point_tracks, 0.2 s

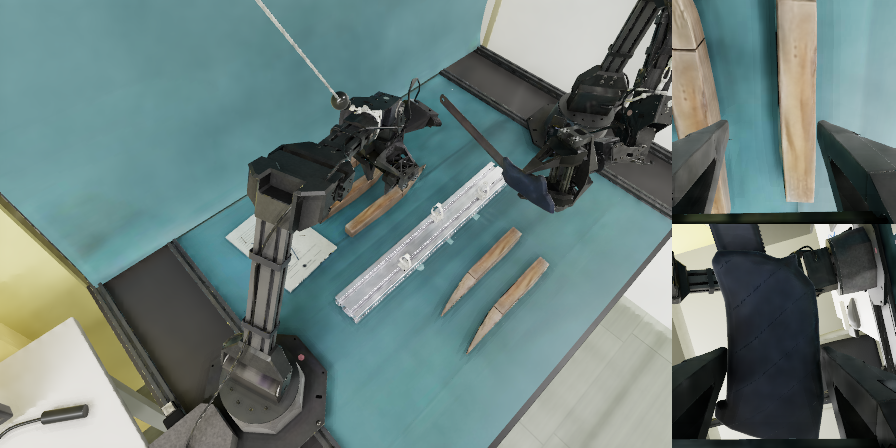R 331 -72 756, -95 28 -14, 12 74 66, 47. L 92 -89 922, 3 56 83, 66 61 -44, 46. Camera 792, 0 -56 -83
0: (587.1, 164.2, 0.773)
1: (530.4, 166.4, 0.734)
2: (523.8, 197.5, 0.779)
10: (382.7, 141.3, 0.823)
11: (390.7, 190.8, 0.908)
12: (368.8, 173.1, 0.936)

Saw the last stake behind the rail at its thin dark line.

0: (587.4, 164.2, 0.773)
1: (528.3, 177.0, 0.748)
2: (526.0, 187.8, 0.764)
10: (390.2, 139.5, 0.819)
11: (396.6, 190.0, 0.904)
12: (374.1, 171.9, 0.933)
